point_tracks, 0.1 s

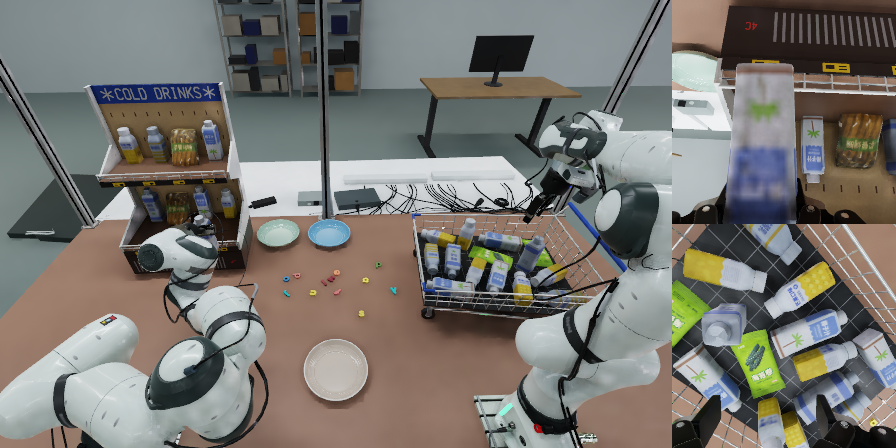R 639 -20 1068, -18 76 62, -77 28 -57, 80. L -461 11 1130, -4 -18 98, -100 6 -3, 49. Camera 996, 0 -79 -61
0: (552.8, 187.6, 0.993)
1: (537.5, 214.0, 1.096)
2: (524.2, 222.3, 1.040)
10: (189.0, 234.4, 1.012)
11: (192.8, 227.7, 1.129)
12: (213.0, 226.5, 1.131)

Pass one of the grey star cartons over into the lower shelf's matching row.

0: (558.4, 200.5, 1.035)
1: (551.4, 225.4, 1.129)
2: (534.6, 234.9, 1.086)
10: (189.1, 236.5, 1.012)
11: (198.1, 229.8, 1.129)
12: (206.9, 229.4, 1.131)
